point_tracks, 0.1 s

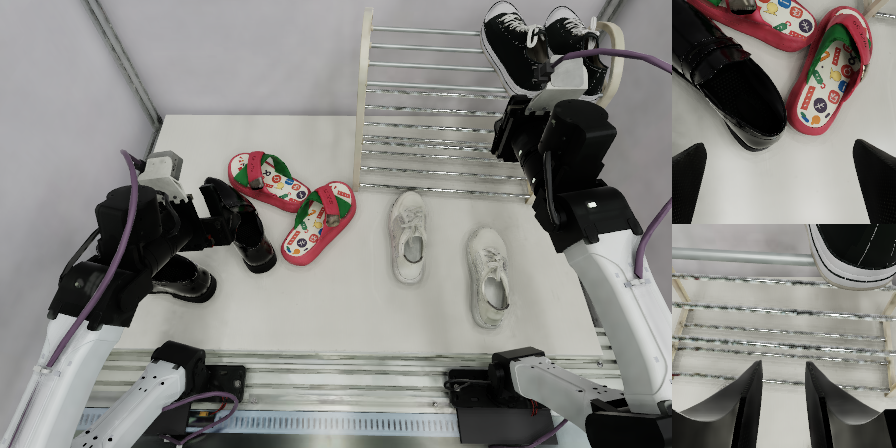R 291 -170 659, 2 -75 67, 100 1 -2, 24. L -222 -10 694, 21 -49 85, 96 -7 -27, 87. Camera 861, -1 -51 -86
0: (530.1, 170.1, 0.579)
1: (494.8, 123.7, 0.660)
2: (521.1, 123.7, 0.659)
10: (173.7, 256.2, 0.593)
11: (237.9, 216.1, 0.680)
12: (185.7, 220.4, 0.709)

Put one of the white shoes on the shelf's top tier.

0: (532.4, 192.7, 0.584)
1: (490.5, 148.7, 0.672)
2: (527.4, 149.6, 0.671)
10: (173.7, 256.2, 0.593)
11: (237.9, 216.0, 0.680)
12: (185.7, 220.4, 0.709)
